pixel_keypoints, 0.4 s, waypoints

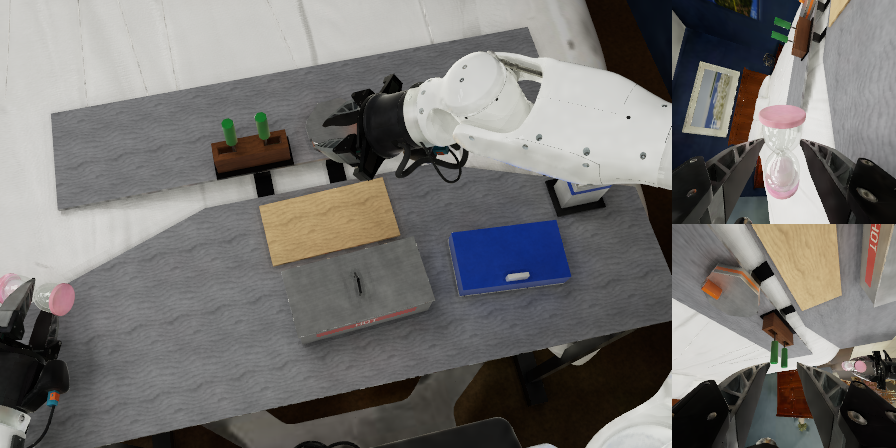R -14 -126 916, -72 4 70, -30 89 -35, 39. L -405 98 916, 8 -83 55, 21 55 81, 44. Camera 1143, 0 -36 -93

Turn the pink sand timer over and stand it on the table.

R558342500498333501482391499 L173733499196614489210597507
